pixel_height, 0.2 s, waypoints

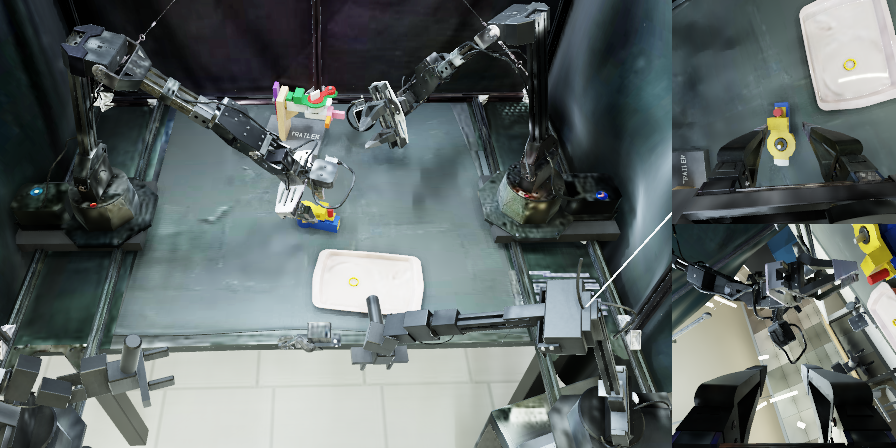R 71 817 943, -60 -6 -80, 37 86 -34, 31. L -39 933 848, 50 87 5, -26 21 -94, 53. Camera 1017, 0 76 65, 100 0 0

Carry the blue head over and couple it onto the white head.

R368135200500500500501 L317199095493496519502
